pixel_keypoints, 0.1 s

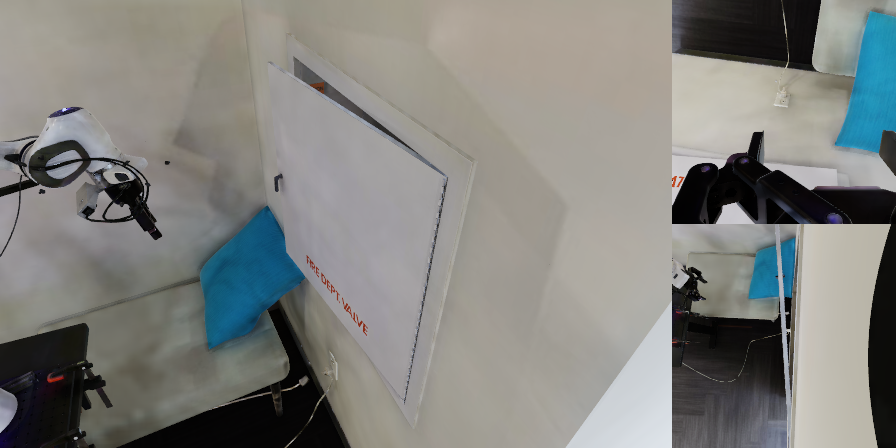R -467 17 1106, 30 74 60, -49 -42 77, 88. Camera 1042, 0 -79 -62

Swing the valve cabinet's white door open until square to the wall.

R316434535351494521338484521
